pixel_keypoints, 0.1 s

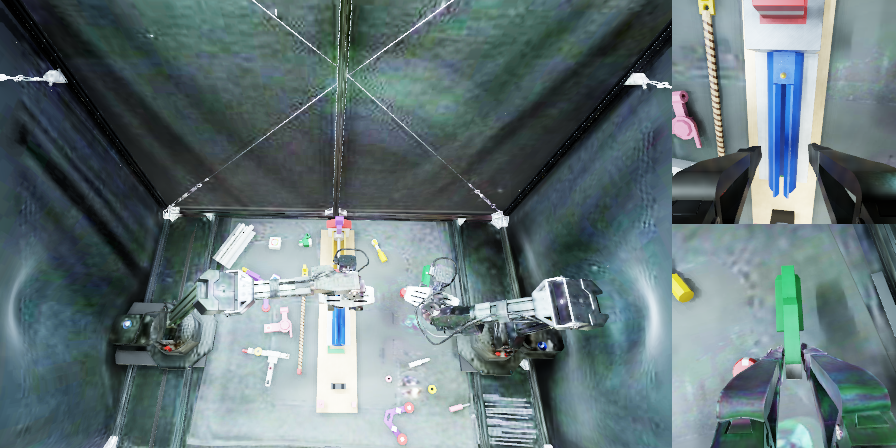R 279 201 1163, 8 -22 97, 97 25 -2, 11. L 16 244 1099, -11 43 90, 99 3 11, 40. Camera 1216, 2 -45 -89

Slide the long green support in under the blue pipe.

R593616489581590490587591491 L511608500517624500494624499
